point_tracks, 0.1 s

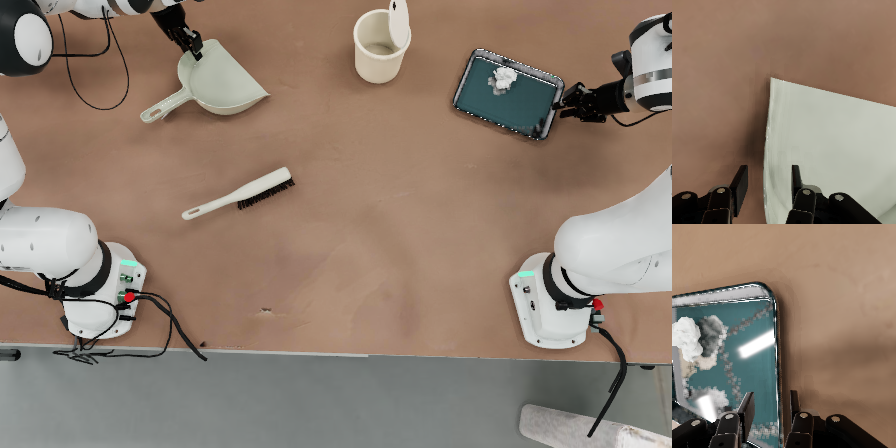R 583 -296 1271, -52 1 85, 75 48 46, 34. L -381 -453 1299, 17 42 89, 79 48 -38, 40. Camera 1175, 1 -27 -96
0: (607.0, 99.6, 1.169)
1: (555.2, 103.9, 1.259)
2: (566.6, 116.0, 1.284)
10: (170.8, 17.2, 1.192)
11: (200.1, 57.1, 1.288)
12: (184.7, 49.1, 1.311)

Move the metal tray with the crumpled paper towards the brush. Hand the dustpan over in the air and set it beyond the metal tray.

0: (601.4, 99.4, 1.188)
1: (550.8, 103.8, 1.277)
2: (562.1, 115.7, 1.302)
10: (171.9, 19.1, 1.198)
11: (201.0, 58.0, 1.295)
12: (185.5, 49.6, 1.317)
